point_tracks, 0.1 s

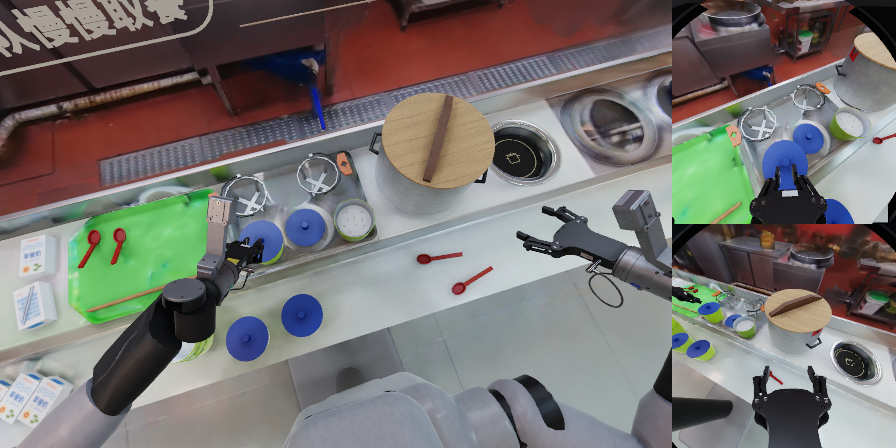R 391 0 618, -52 -40 75, 76 -62 20, 70. L -194 43 732, 13 -33 93, 98 18 -7, 22. Camera 845, 0 -34 -94
0: (608.8, 253.2, 0.527)
1: (521.8, 238.8, 0.609)
2: (551.3, 210.0, 0.626)
10: (229.1, 266.4, 0.620)
11: (261.0, 244.2, 0.731)
12: (243.4, 240.8, 0.733)

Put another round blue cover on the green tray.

10: (228.8, 266.4, 0.620)
11: (260.7, 244.2, 0.730)
12: (243.2, 240.8, 0.733)
